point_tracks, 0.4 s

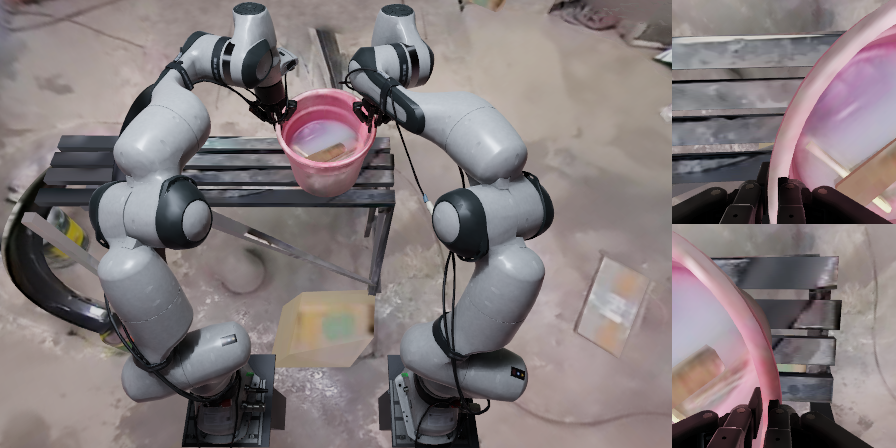R 104 -274 1151, -7 51 86, 100 4 6, 11. L -166 -281 1153, 5 50 87, 100 -1 -5, 11. Camera 2039, 0 -47 -88
0: (379.1, 95.3, 1.048)
1: (366.8, 127.9, 1.150)
2: (377.4, 128.5, 1.152)
10: (270.0, 93.5, 1.050)
11: (283.4, 126.0, 1.153)
12: (272.6, 126.2, 1.154)

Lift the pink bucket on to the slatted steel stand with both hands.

0: (379.1, 95.3, 1.048)
1: (368.7, 127.9, 1.151)
2: (375.6, 128.4, 1.152)
10: (270.0, 93.5, 1.050)
11: (281.5, 126.0, 1.153)
12: (274.5, 126.1, 1.154)
